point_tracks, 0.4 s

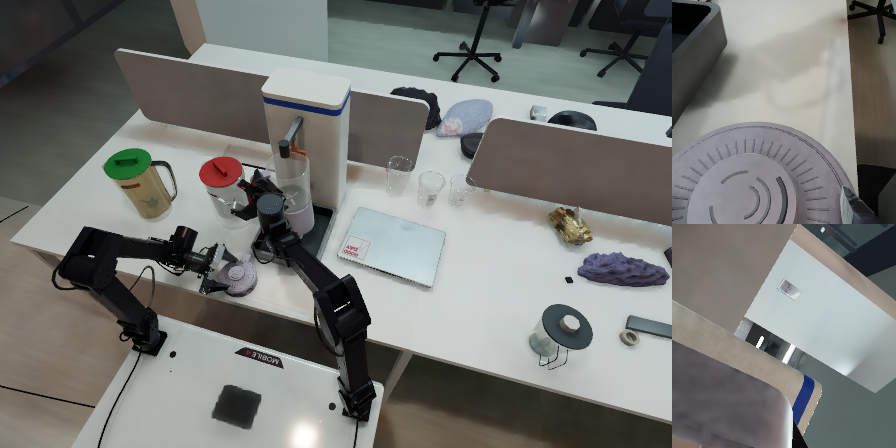R -207 -133 1000, -30 -79 53, -51 -34 -79, 24. L -313 156 1132, 90 33 29, -10 79 -60, 87. Camera 1056, 1 -60 -80
0: (269.0, 209.1, 0.936)
1: (265.5, 178.8, 1.018)
2: (254.6, 171.5, 0.983)
10: (195.5, 262.7, 1.096)
11: (230.0, 290.1, 1.099)
12: (239.2, 259.6, 1.164)

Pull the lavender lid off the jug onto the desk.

0: (269.9, 207.6, 0.935)
1: (262.5, 175.0, 1.005)
2: (257.6, 171.8, 0.989)
